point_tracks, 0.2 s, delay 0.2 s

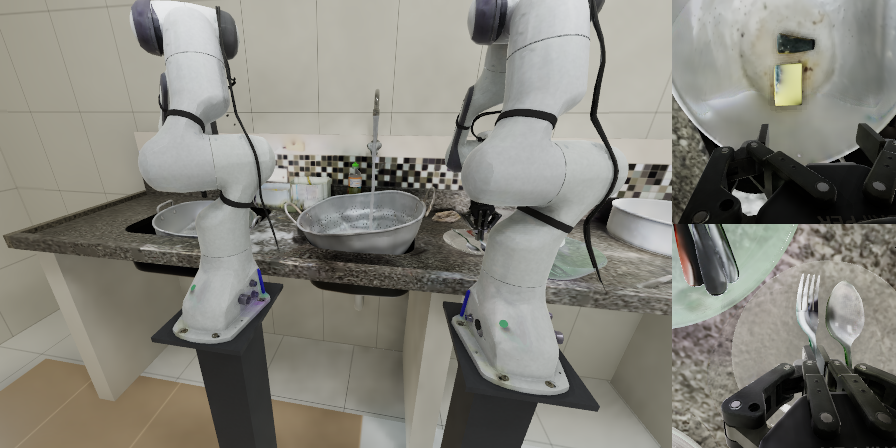R 496 44 985, 0 98 18, -100 1 -2, 9. L -510 -123 1185, 2 91 41, 37 -39 84, 88. Camera 628, 0 -93 -37
0: (482.4, 202.1, 0.963)
1: (483.5, 236.7, 0.985)
2: (475.3, 236.7, 0.985)
10: (207.4, 165.6, 1.135)
11: (222.6, 190.6, 1.230)
12: (203.4, 198.4, 1.139)

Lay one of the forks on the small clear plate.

0: (482.5, 202.5, 0.961)
1: (482.3, 237.2, 0.983)
2: (476.5, 237.2, 0.983)
10: (207.4, 165.6, 1.136)
11: (222.6, 190.6, 1.231)
12: (203.4, 198.4, 1.139)
